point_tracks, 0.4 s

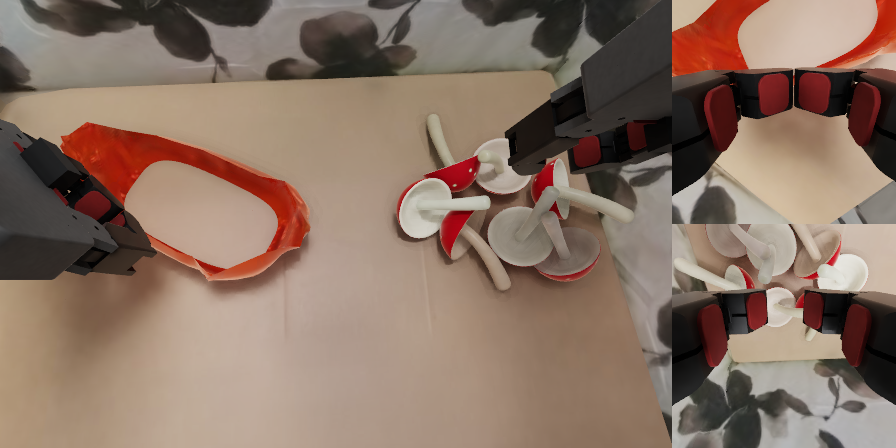R 267 -81 534, -11 16 98, -99 2 -11, 29. L -280 -8 555, 1 13 99, 64 76 -11, 1. Camera 638, 9 -33 -94
0: (627.6, 119.7, 0.417)
1: (571.5, 158.5, 0.537)
2: (534.2, 158.6, 0.532)
10: (57.0, 200.0, 0.436)
11: (122.3, 223.8, 0.554)
12: (112.6, 211.1, 0.557)

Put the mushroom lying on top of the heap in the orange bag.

0: (669.9, 118.2, 0.410)
1: (626.4, 177.8, 0.531)
2: (534.3, 165.7, 0.513)
10: (57.0, 199.9, 0.436)
11: (122.0, 223.4, 0.554)
12: (112.9, 211.5, 0.556)
